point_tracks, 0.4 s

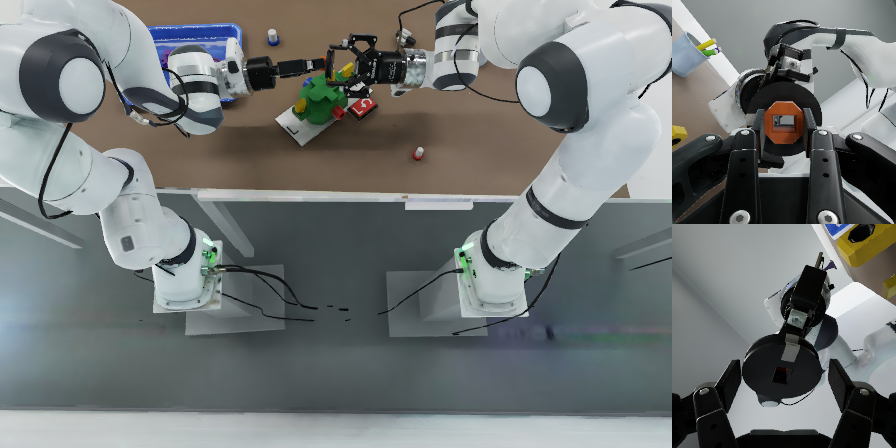R -14 -364 953, -98 2 -19, -9 82 56, 78. L -36 -367 955, 99 -12 -10, -6 32 -95, 32. Camera 1001, 1 -31 -95
0: (380.2, 67.8, 0.976)
1: (331.7, 42.7, 0.926)
2: (328.3, 86.9, 0.981)
10: (269.5, 72.5, 0.968)
11: (319.1, 63.8, 0.931)
12: (321.3, 64.9, 0.980)

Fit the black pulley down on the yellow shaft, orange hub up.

0: (398.4, 66.9, 0.980)
1: (350.1, 42.9, 0.933)
2: (346.8, 86.9, 0.989)
10: (269.5, 73.0, 0.967)
11: (319.7, 64.7, 0.945)
12: (320.6, 65.1, 0.964)
